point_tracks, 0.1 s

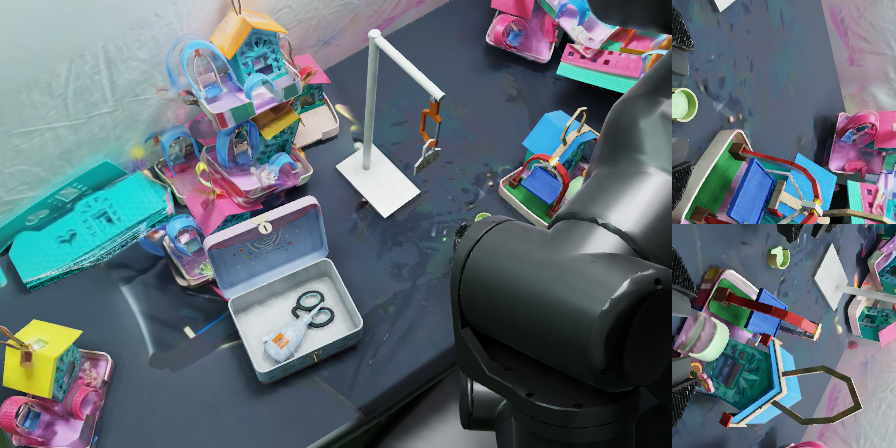R 460 -36 1134, -72 -24 65, 43 -89 15, 30. L 241 9 1155, 5 -60 79, 100 5 -3, 45. Camera 1084, 0 -46 -89
0: (720.4, 219.0, 1.056)
1: (631.2, 215.0, 1.130)
2: (643.3, 186.2, 1.138)
10: (500.6, 281.2, 1.059)
11: (512.2, 230.8, 1.154)
12: (470.2, 228.8, 1.156)

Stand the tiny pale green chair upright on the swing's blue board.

0: (720.1, 219.0, 1.056)
1: (631.0, 215.0, 1.130)
2: (643.1, 186.3, 1.138)
10: (500.8, 280.5, 1.060)
11: (512.5, 230.1, 1.154)
12: (469.9, 228.2, 1.156)
